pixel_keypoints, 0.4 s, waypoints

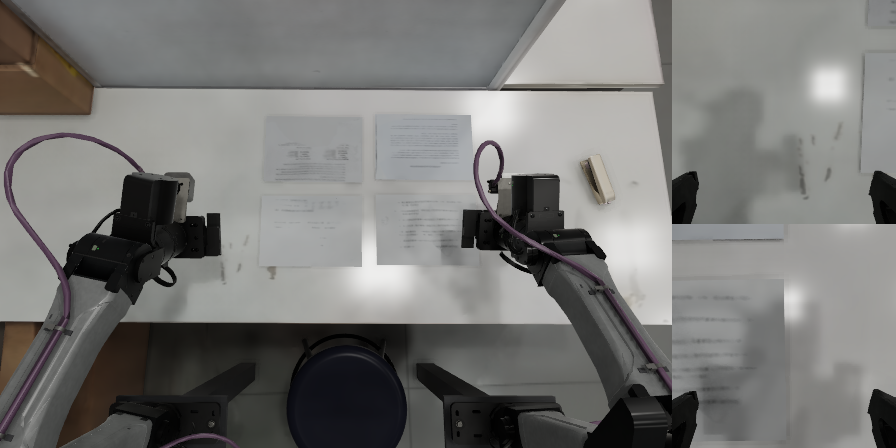R 292 0 801, 0 -15 99, 100 1 0, 89. L -253 7 734, 0 -16 99, 100 1 0, 89. Camera 871, 0 -19 -98

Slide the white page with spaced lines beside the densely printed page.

R725575384656545401722545401 L326527500386506500322506500
